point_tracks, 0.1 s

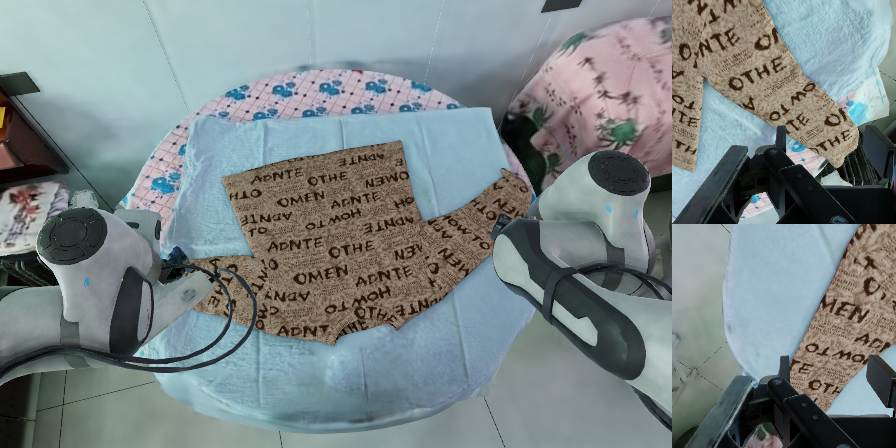R 363 51 809, 6 34 94, -89 -41 21, 63. L -320 121 752, -11 32 94, -73 62 -30, 62. Camera 970, 0 -53 -85
0: (541.9, 230.4, 0.696)
1: (537.3, 258.4, 0.801)
2: (496.9, 240.9, 0.818)
10: (142.4, 276.3, 0.639)
11: (145.0, 304.1, 0.739)
12: (182.6, 274.7, 0.764)

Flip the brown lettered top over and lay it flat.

0: (531.4, 221.0, 0.733)
1: (526.1, 253.1, 0.834)
2: (491.4, 234.1, 0.853)
10: (156.8, 269.0, 0.672)
11: (161.4, 301.4, 0.770)
12: (191.8, 271.3, 0.796)
